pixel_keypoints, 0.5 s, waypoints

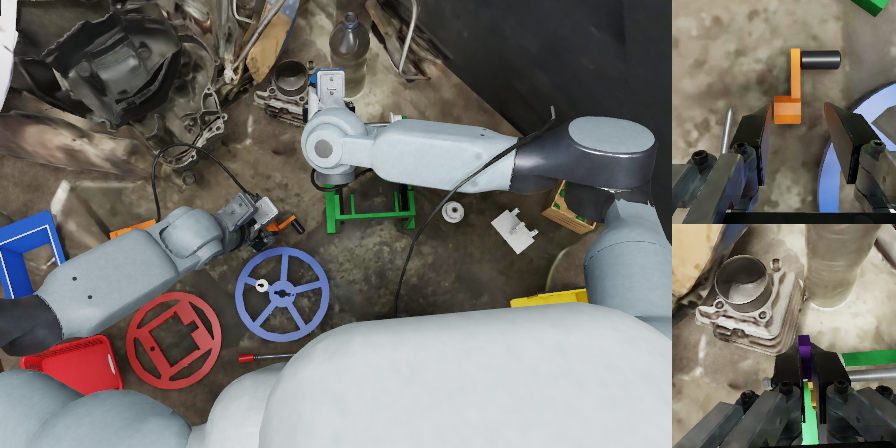R -18 -232 1046, -5 -38 92, 100 -3 4, 7. L -137 5 1152, 33 -6 94, 63 76 -17, 35. Camera 1194, 0 -22 -98

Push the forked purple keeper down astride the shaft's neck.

R493339504486321504496320504 L409510500443516500430491500
